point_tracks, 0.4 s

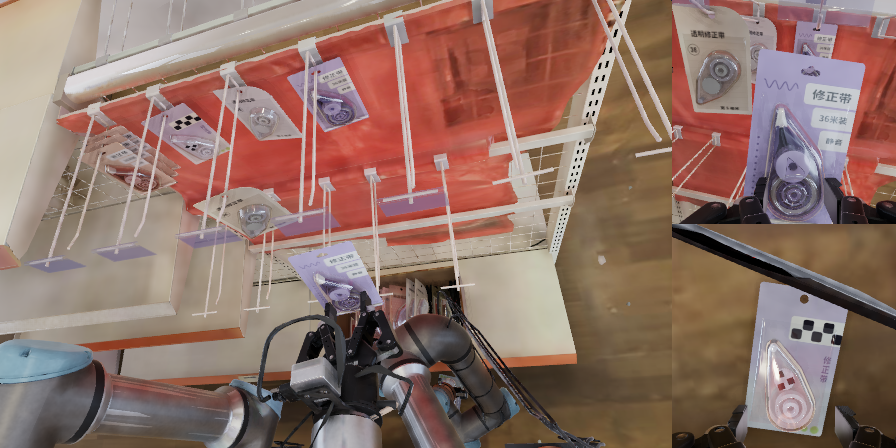R 386 571 1538, 34 21 92, -94 4 34, 73. L 17 115 618, 4 -62 78, 89 -34 -31, 49. Camera 1593, -33 -39 -86
0: (443.7, 394.1, 1.428)
1: (461.7, 390.6, 1.522)
2: (434.2, 388.2, 1.554)
10: (346.8, 385.0, 0.524)
11: (371.0, 299.4, 0.607)
12: (326.3, 313.6, 0.629)

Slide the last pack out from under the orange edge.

0: (443.9, 394.5, 1.428)
1: (462.1, 391.0, 1.522)
2: (434.3, 388.6, 1.554)
10: (342.3, 374.5, 0.518)
11: (355.5, 291.2, 0.603)
12: (336.5, 296.9, 0.613)
